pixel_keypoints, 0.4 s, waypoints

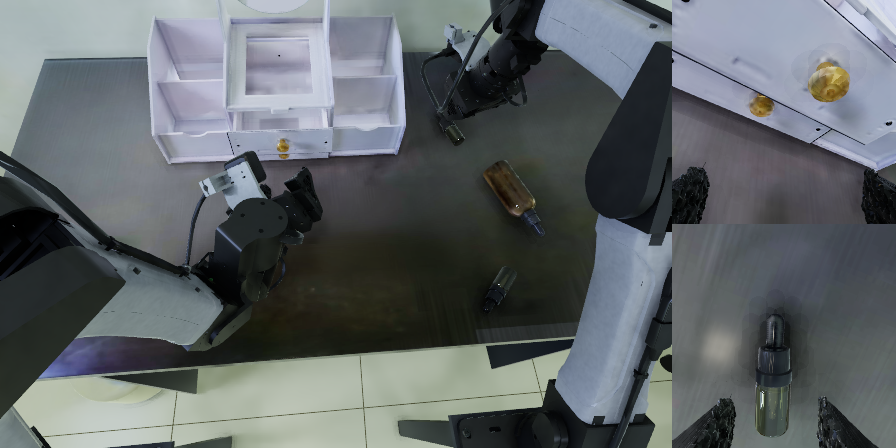R 216 -197 675, -15 21 97, 90 -37 22, 42. L -77 -61 587, 15 -69 71, 85 -28 -45, 77. Camera 567, 5 -44 -90

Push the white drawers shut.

R661270500607341499639323501 L430525507477421502424455506
